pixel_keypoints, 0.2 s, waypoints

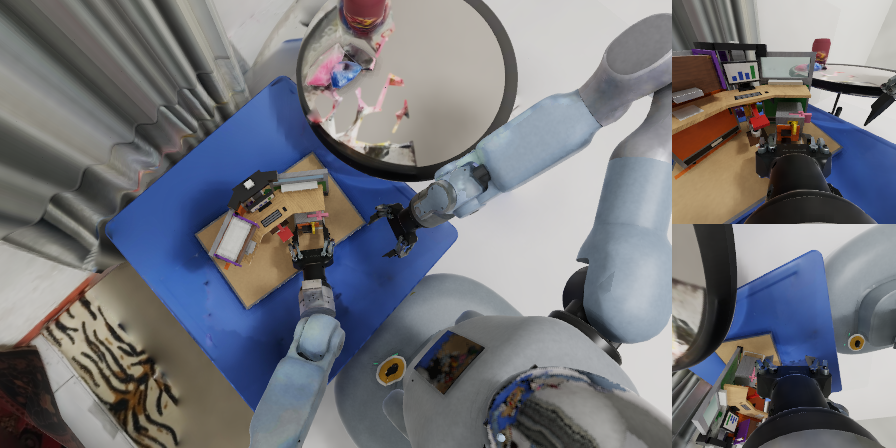R 93 35 1202, -45 33 83, 41 90 -14, 76. L -62 3 1266, -10 -78 62, 99 -11 1, 60. Camera 1304, 0 -15 -99

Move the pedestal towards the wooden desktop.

R570496500531493500551554499 L478563502482500502466502502
